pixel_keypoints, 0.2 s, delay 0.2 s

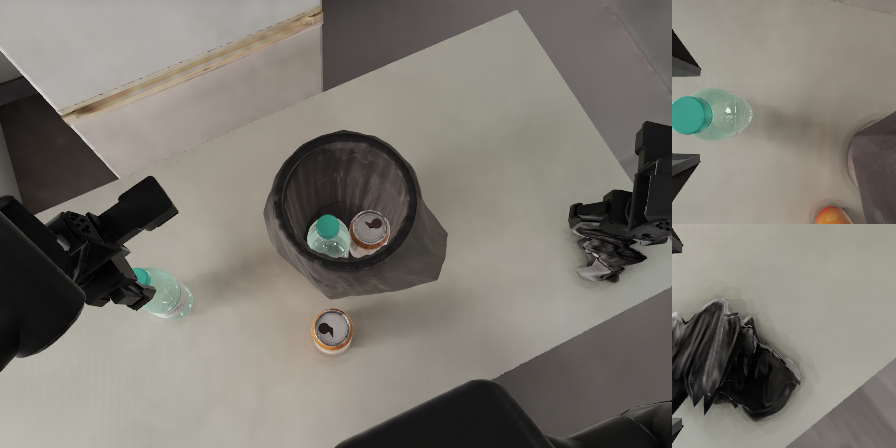R 443 14 1017, 0 27 96, 97 24 -6, 106. L -273 68 823, 11 19 98, 60 77 -21, 59. Camera 1050, 0 -27 -96

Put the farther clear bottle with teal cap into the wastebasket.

R800481500727498500805527500 L256563515316616512284543513
